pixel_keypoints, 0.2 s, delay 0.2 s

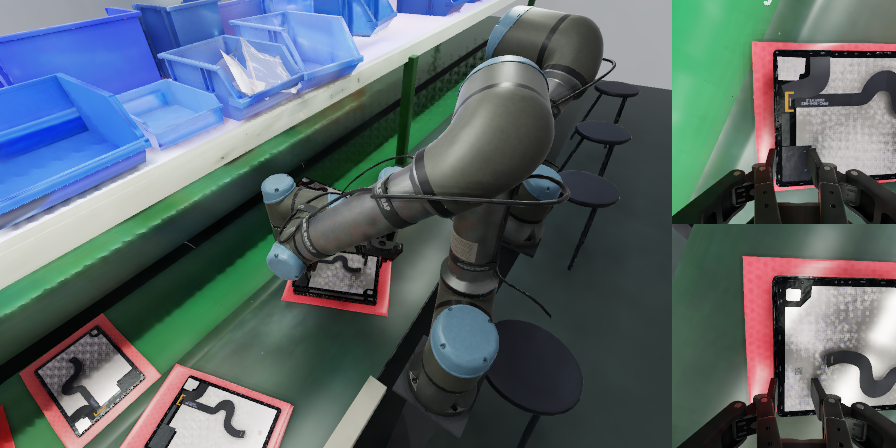R 109 113 956, -9 70 71, -98 -18 6, 39. L -101 144 928, 11 72 68, 98 4 -20, 39. Camera 790, 0 -72 -69

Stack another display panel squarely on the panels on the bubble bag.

R544522503545565503528559502 L459540503475582504458580503
